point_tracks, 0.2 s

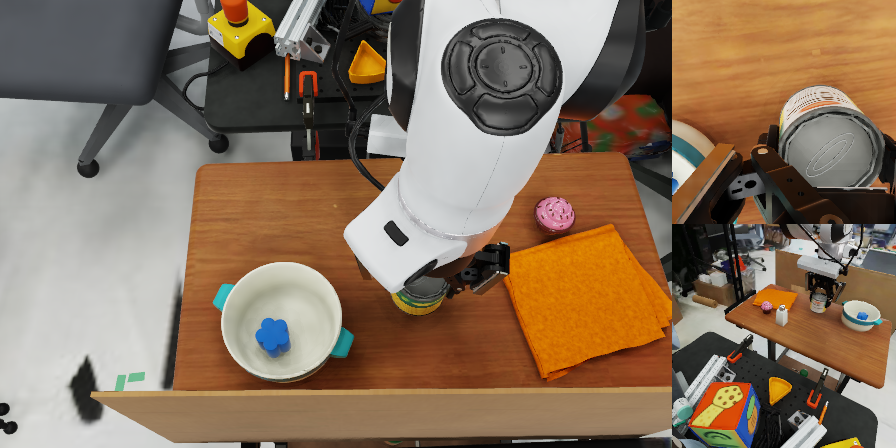R 94 67 620, 1 44 90, 99 12 -8, 64. Camera 645, -2 -46 -89
0: (435.4, 239.7, 0.512)
1: (382.8, 278.6, 0.624)
2: (457.0, 288.4, 0.617)

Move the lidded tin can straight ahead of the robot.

0: (423.5, 179.8, 0.529)
1: (391.8, 231.6, 0.638)
2: (429.2, 236.2, 0.635)
